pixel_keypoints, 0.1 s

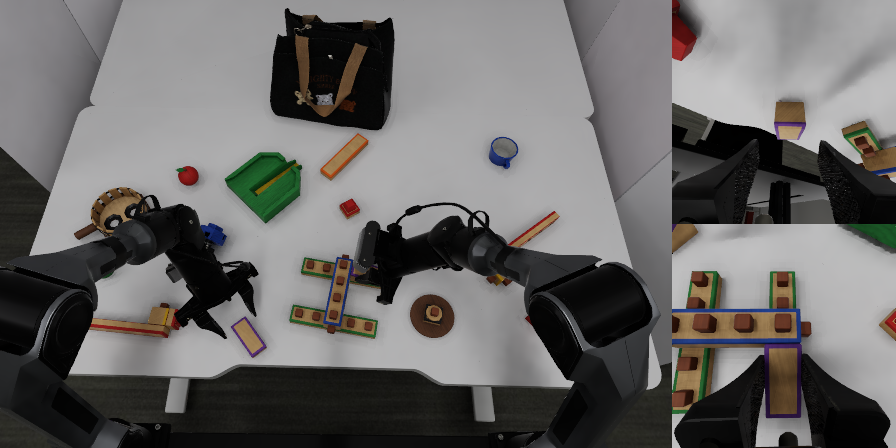R 52 86 856, -57 27 78, 19 -88 44, 31. L -172 165 795, 30 74 60, 79 -55 28, 54. Camera 848, 0 -45 -90

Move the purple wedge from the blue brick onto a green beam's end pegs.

R573549502528578509529563493 L368572500420622501381663499
